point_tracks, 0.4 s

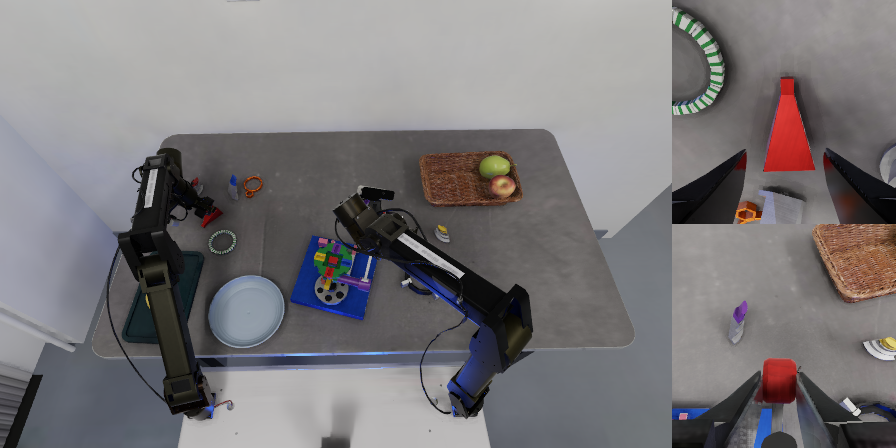R 104 -16 911, 22 -26 94, 96 20 -17, 20. L -394 -45 1125, 13 34 93, -87 -42 27, 47. Camera 986, -3 -53 -85
0: (373.0, 231.2, 0.798)
1: (371.5, 215.8, 0.914)
2: (387.9, 219.1, 0.907)
10: (181.9, 191.4, 1.013)
11: (193.8, 204.1, 1.134)
12: (211.2, 213.3, 1.116)

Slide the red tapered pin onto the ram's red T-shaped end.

0: (372.8, 243.0, 0.800)
1: (373.3, 234.9, 0.919)
2: (381.6, 236.1, 0.916)
10: (181.9, 191.4, 1.013)
11: (193.8, 204.1, 1.134)
12: (211.3, 213.3, 1.116)
